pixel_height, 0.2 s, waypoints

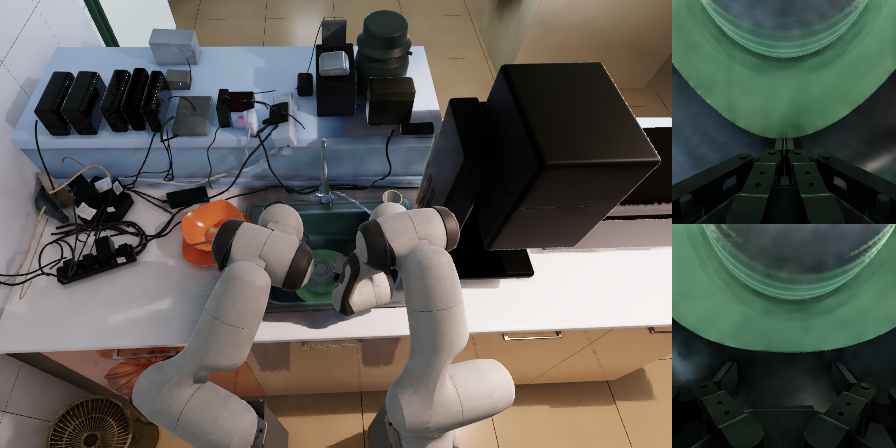R 78 1380 587, -8 99 7, 35 -4 93, 84. L -168 1367 705, 3 100 -3, -46 -1 -89, 1. Camera 1400, 1 85 53, 100 -1 0

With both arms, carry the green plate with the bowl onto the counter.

R353290022500500501499 L288260033500501499499
